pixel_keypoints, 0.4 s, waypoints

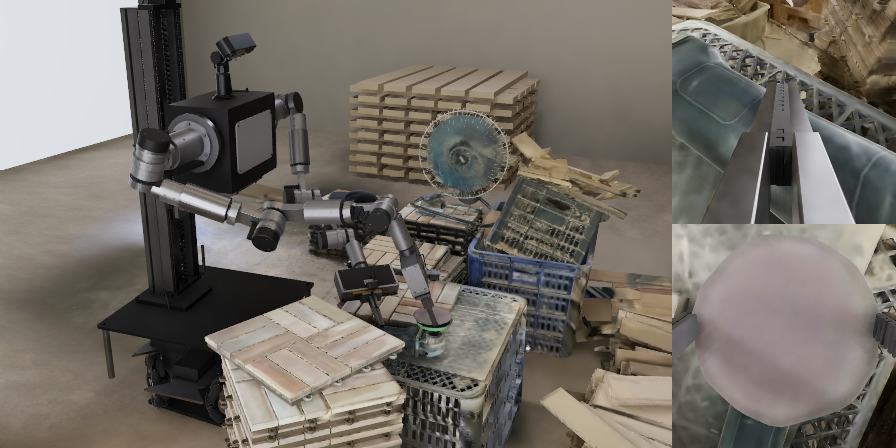R 242 219 1700, 39 86 32, -4 37 -93, 89. L 116 256 1763, 25 71 -66, -96 10 -25, 0. Camera 918, 0 -94 -34

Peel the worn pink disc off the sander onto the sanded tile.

R580568499595615496598642502 L531593501541648501548647501
